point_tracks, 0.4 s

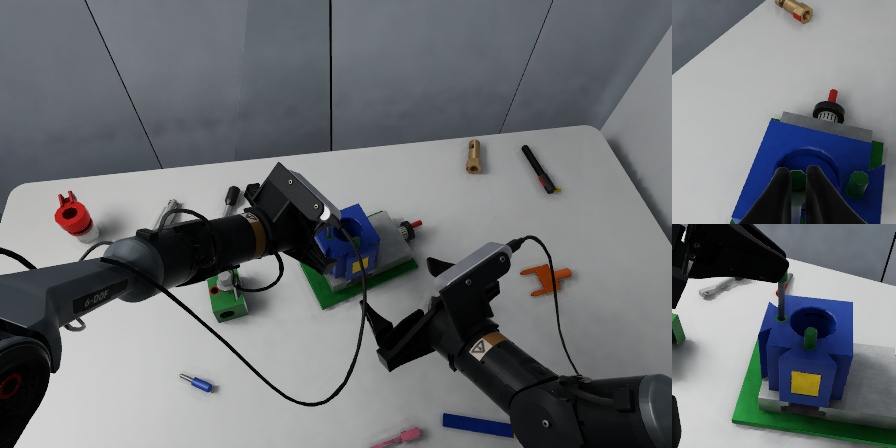R 83 80 581, -50 -40 77, 83 -47 30, 99. L -17 -10 660, 64 -18 75, 66 63 -41, 9. Camera 710, 0 -55 -83
0: (472.7, 346.2, 0.489)
1: (363.7, 313.8, 0.563)
2: (439.1, 264.7, 0.599)
10: (259.2, 233.5, 0.570)
11: (330.5, 223.3, 0.654)
12: (317.1, 210.5, 0.666)

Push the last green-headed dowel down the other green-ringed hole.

0: (472.8, 345.9, 0.489)
1: (363.4, 313.9, 0.563)
2: (439.3, 264.4, 0.599)
10: (260.2, 237.2, 0.579)
11: (328.3, 224.7, 0.665)
12: (319.2, 216.0, 0.673)
